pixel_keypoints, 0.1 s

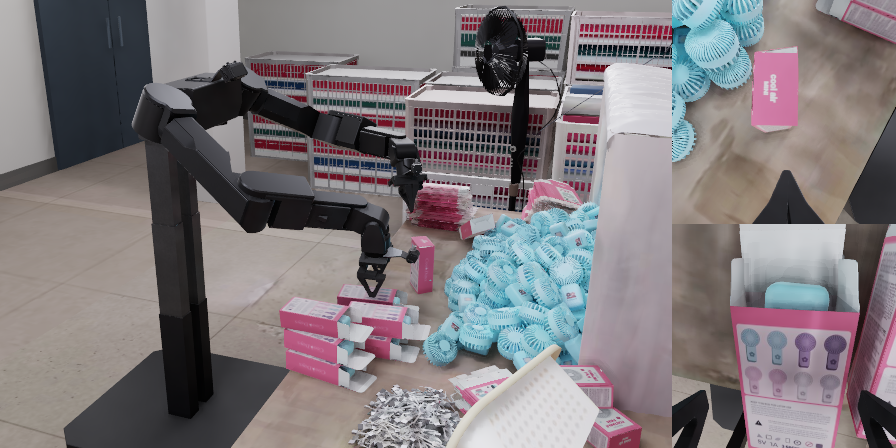R 98 144 1761, 3 86 50, -22 50 -84, 92. L 216 -45 2031, 10 97 -24, -98 5 -21, 0. Camera 866, 0 -94 -34

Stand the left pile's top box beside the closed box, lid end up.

R539530503542574501535609505 L569417500
